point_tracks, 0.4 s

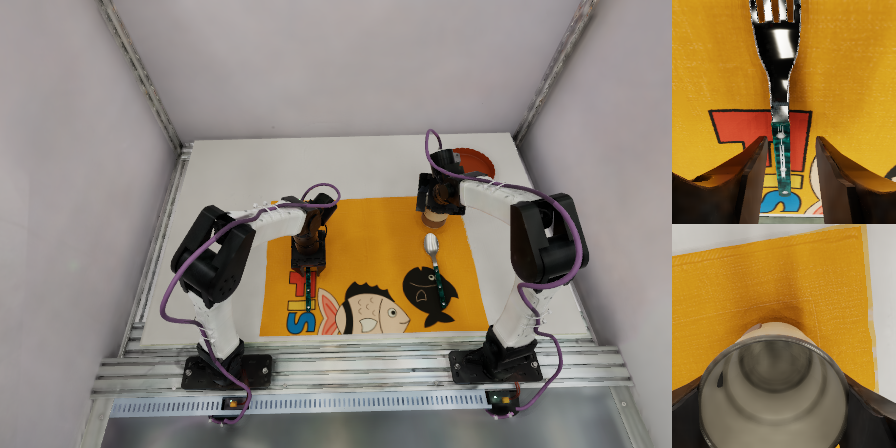R 282 -45 1040, 12 -2 99, 99 11 -12, 73. L -69 124 984, 1 45 89, 100 -4 1, 35. Camera 916, -1 -55 -83
0: (443.8, 207.0, 0.921)
1: (419.7, 206.3, 1.045)
2: (453.6, 209.8, 1.034)
10: (306.6, 253.7, 0.877)
11: (320.5, 270.5, 0.984)
12: (299.8, 271.2, 0.984)

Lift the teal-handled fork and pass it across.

0: (447.9, 198.2, 0.896)
1: (423.3, 196.6, 1.020)
2: (455.8, 200.3, 1.011)
10: (305.2, 254.8, 0.886)
11: (319.1, 272.2, 0.992)
12: (298.1, 273.1, 0.991)
